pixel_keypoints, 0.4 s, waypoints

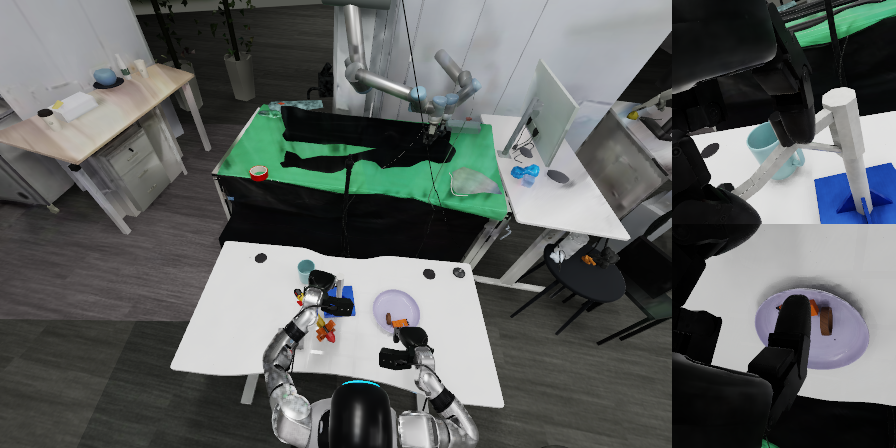R 213 422 979, -20 69 70, -26 -72 64, 47, tips -11 55 133, -10 112 130, -48 45 62. L -33 250 1028, -5 59 81, -50 69 -53, 53, tips 4 -56 133, 3 -117 133, -40 -46 63. Camera 1163, 2 -66 -75

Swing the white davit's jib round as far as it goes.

R576664500568703497558670503i500500500 L491583502484616504494595499t500500500i500500500
